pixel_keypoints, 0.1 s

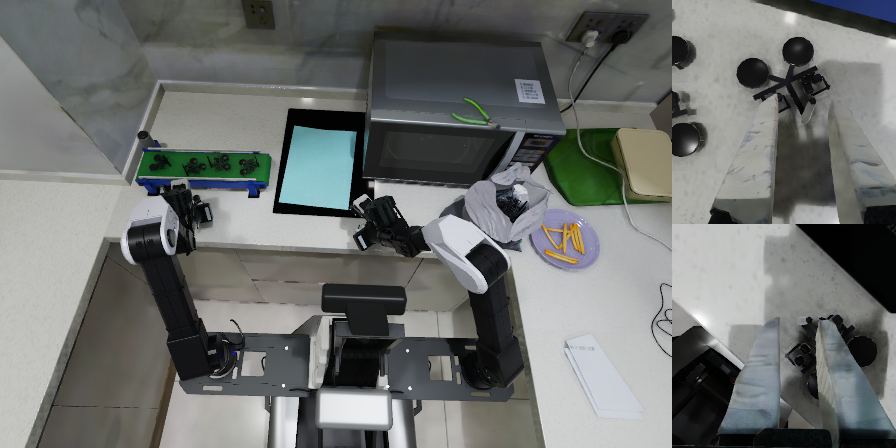R 72 13 1032, -41 -10 91, 79 -53 30, 23. L -409 -50 1060, -18 -37 91, 98 -19 12, 28. Camera 970, 2 -46 -89

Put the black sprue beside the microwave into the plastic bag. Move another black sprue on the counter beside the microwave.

R546514507516513505530499508 L354496507368472505354476506
